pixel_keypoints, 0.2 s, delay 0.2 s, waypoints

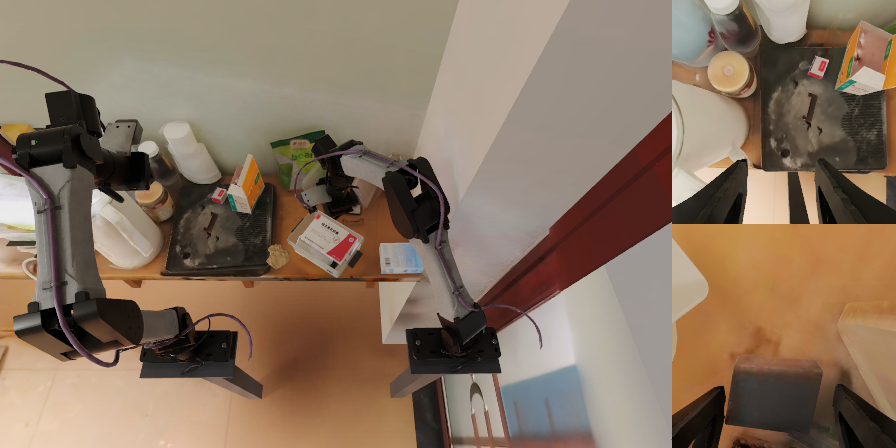R -14 -47 1070, -17 47 87, -38 -84 38, 60. L -394 -93 743, -4 2 100, 100 -2 4, 36. Camera 922, 1 -50 -87

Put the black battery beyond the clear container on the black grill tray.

R502442500497482509494471490 L272415501322430501291431500
